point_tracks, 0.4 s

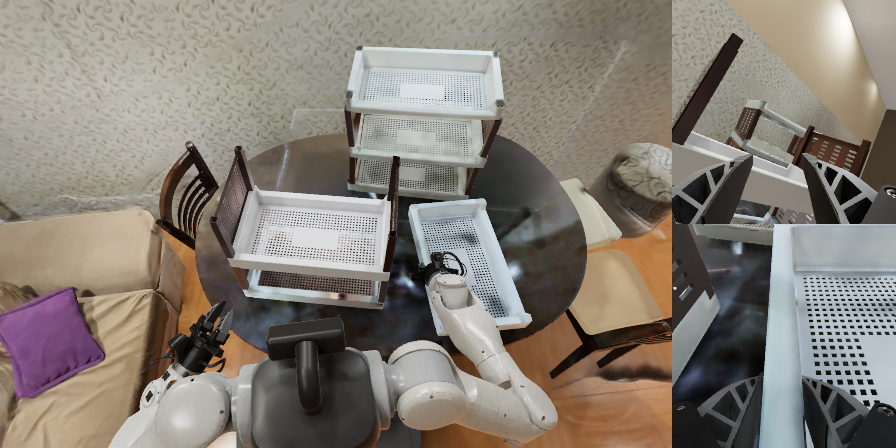R 297 141 1303, -5 -23 97, 100 -9 4, 22. L -274 212 997, 51 -84 17, 66 25 -71, 37. Camera 1256, -2 -57 -82
0: (437.6, 280.1, 1.186)
1: (420.2, 267.4, 1.302)
2: (432.8, 266.2, 1.303)
10: (199.6, 351.3, 0.976)
11: (232.2, 313.1, 0.977)
12: (221.8, 304.0, 1.017)

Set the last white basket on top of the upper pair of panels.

0: (439.5, 276.6, 1.172)
1: (425.2, 263.5, 1.289)
2: (431.2, 262.9, 1.289)
10: (199.4, 351.1, 0.976)
11: (232.3, 313.1, 0.976)
12: (221.6, 303.7, 1.018)
